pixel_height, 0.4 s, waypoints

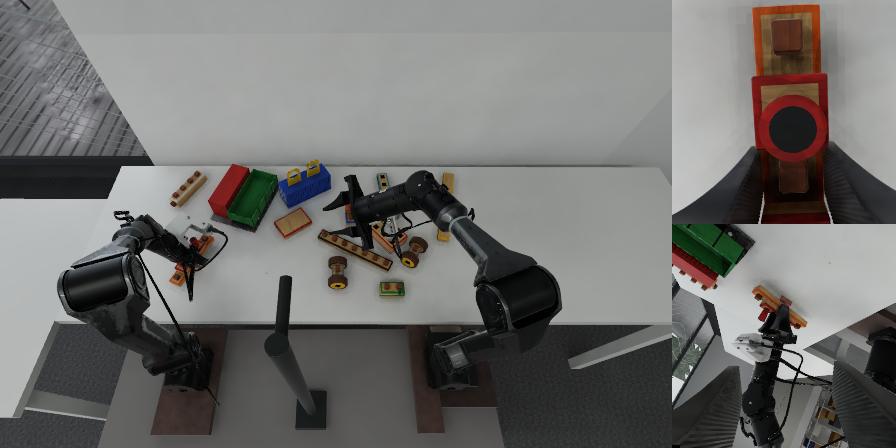R -3 660 437, -79 61 10, 23 44 -87, 52. L -389 854 442, 11 97 22, 92 -1 -39, 31. Camera 889, 0 84 54, 100 0 0

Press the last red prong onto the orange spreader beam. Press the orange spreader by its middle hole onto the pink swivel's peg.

R333221225504494497501 L190258036501499500520
